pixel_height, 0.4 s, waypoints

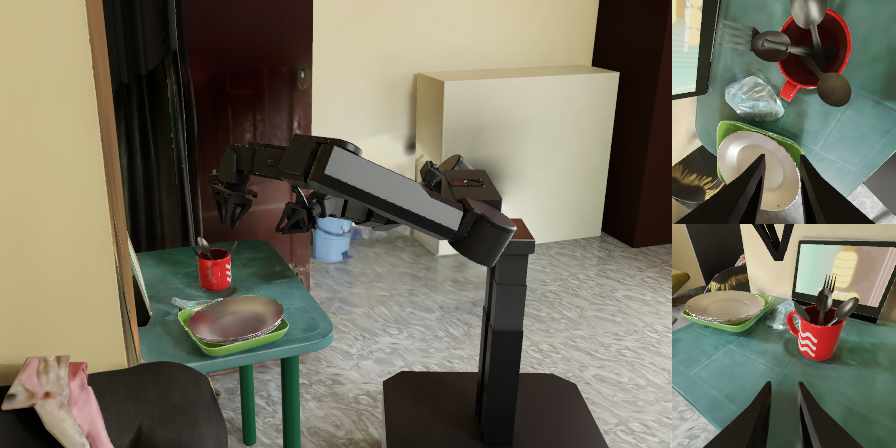R -147 690 1846, -62 20 -76, -78 1 63, 21. L -266 616 1684, -21 97 -14, 71 25 65, 27. Base. Camera 813, 0 34 94, 100 0 0

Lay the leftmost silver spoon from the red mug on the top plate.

R282230122501498499501 L230225190506470501507 B500500499
